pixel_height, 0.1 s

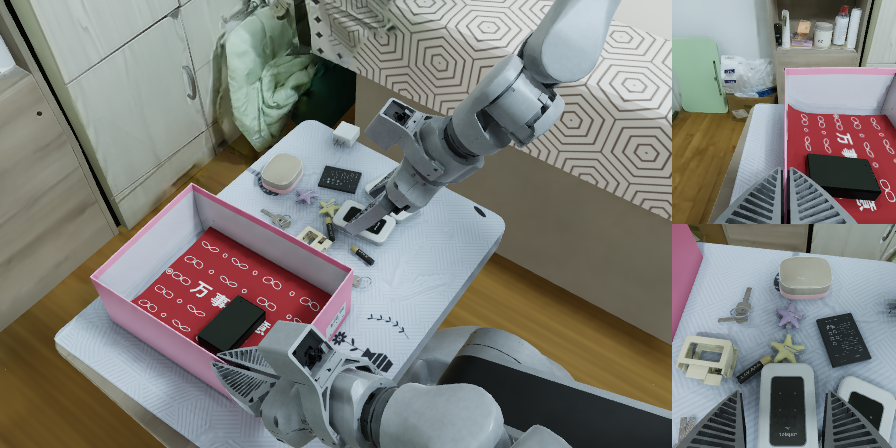R 49 740 626, -45 86 25, 48 0 87, 70. L -128 686 338, -72 52 46, 54 0 84, 4. Camera 787, 0 78 63, 100 0 0

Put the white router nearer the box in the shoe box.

R367213038500500499502 L225366101500500500496
